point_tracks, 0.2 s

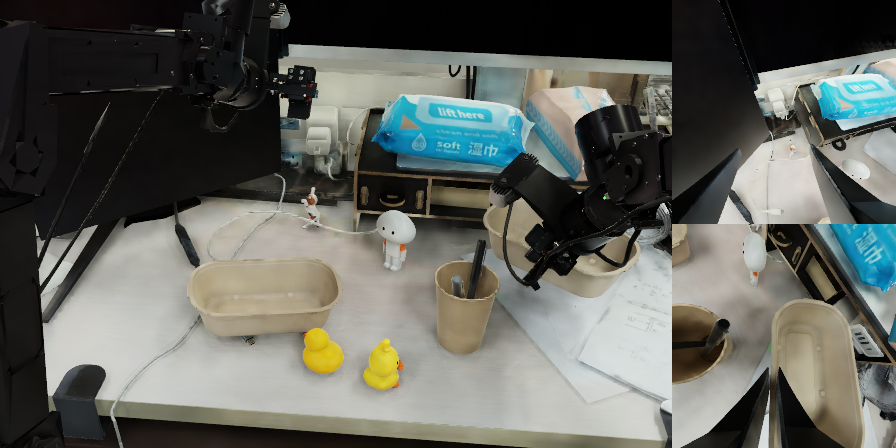R 240 35 856, -25 35 90, 66 -61 43, 6. L -84 -170 933, 28 -4 96, 95 17 -27, 77. Camera 610, 0 -83 -55
0: (594.2, 217.6, 0.748)
1: (530.2, 260.1, 0.851)
2: (542.0, 246.4, 0.862)
10: (233.5, 80.5, 0.818)
11: (306.8, 98.7, 0.920)
12: (238.2, 89.5, 0.946)

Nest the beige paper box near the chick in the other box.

0: (594.5, 217.4, 0.744)
1: (531.2, 258.9, 0.848)
2: (540.8, 247.8, 0.857)
10: (232.2, 77.8, 0.818)
11: (305.7, 96.9, 0.920)
12: (236.2, 87.5, 0.946)
